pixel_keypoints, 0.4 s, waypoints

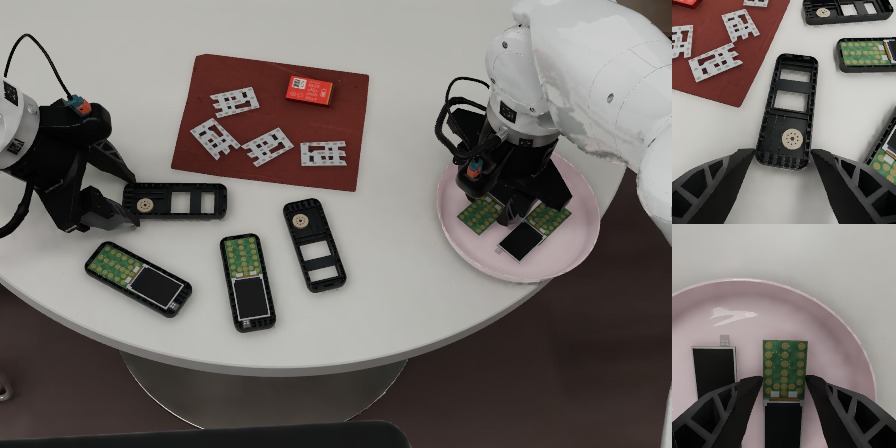R 171 -24 1017, -8 53 84, -71 -62 32, 33. L -218 -27 986, 50 35 80, 21 84 -50, 44. Camera 853, 8 -53 -85

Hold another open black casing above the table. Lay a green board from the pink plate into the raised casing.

R649354442644470454605442446 L218420448300545444309481441
